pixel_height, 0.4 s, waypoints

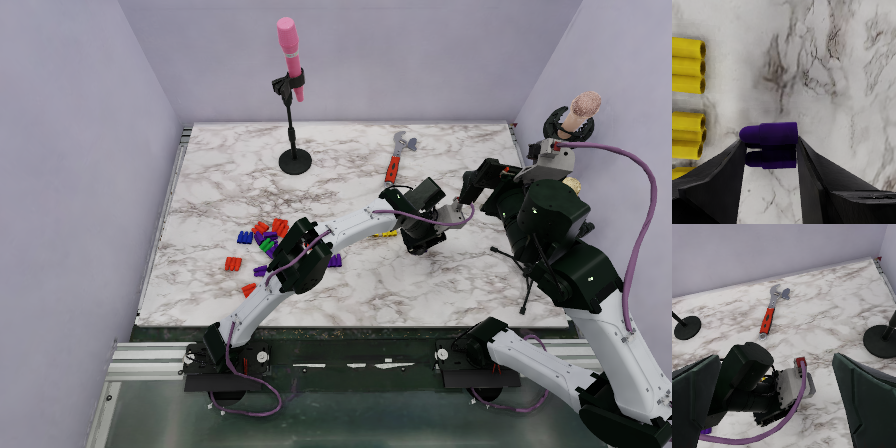R 291 544 420, 3 15 99, 98 18 -6, 87. L 233 893 457, 56 83 4, 15 -5 -99, 36. Camera 947, 0 86 51, 100 0 0

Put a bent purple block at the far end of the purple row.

R491178403500500500500 L436251050508513489485
